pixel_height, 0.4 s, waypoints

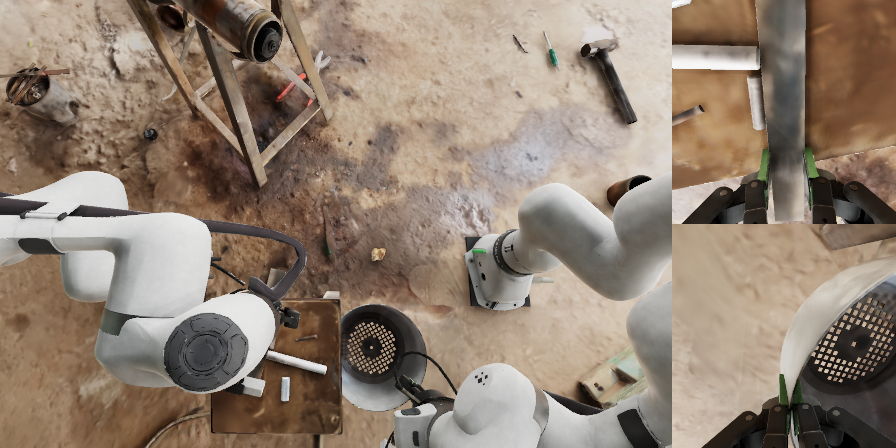R 164 737 -218, -8 100 6, -77 -10 64, 6. L -139 629 -41, -6 100 5, -98 -7 20, 32. Camera 917, -1 98 20, 100 1 0

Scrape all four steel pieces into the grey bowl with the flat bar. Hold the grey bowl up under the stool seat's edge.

R411386181499501500494 L292312284500500500469
